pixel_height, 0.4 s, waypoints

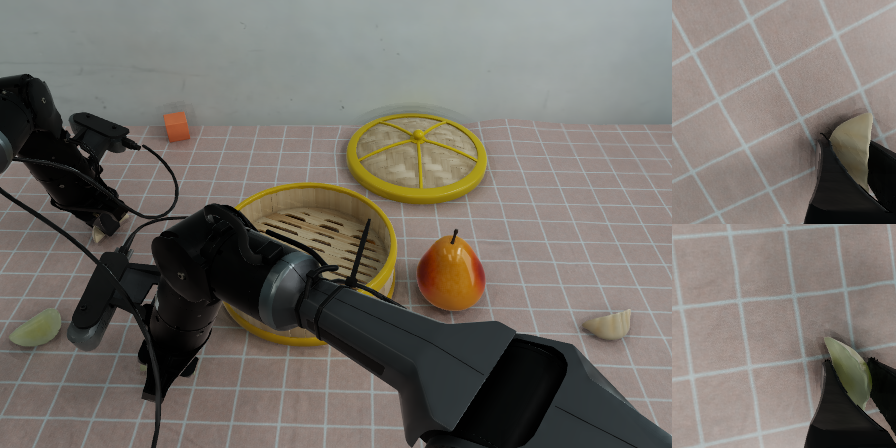R -182 514 351, -36 92 17, 16 -12 98, 26. L -317 514 565, 8 97 24, 86 5 -50, 24. Camera 532, 0 68 74, 100 1 0

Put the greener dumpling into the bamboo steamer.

R171343047500500500494 L095209046504500500495
